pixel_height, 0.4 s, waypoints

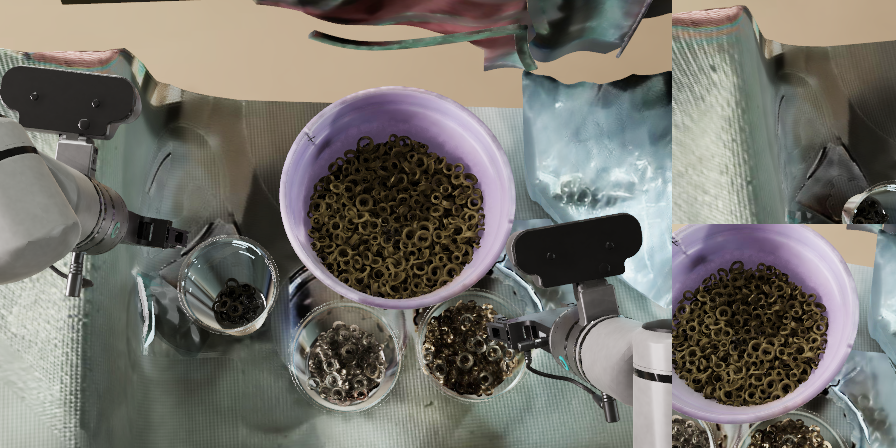R 193 865 174, -6 95 32, 98 -1 20, 63. L -187 811 244, 2 98 21, 99 0 -13, 64. Camera 1063, 0 95 30, 100 0 0

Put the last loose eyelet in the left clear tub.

R556314202502499501501 L136233252499501500501
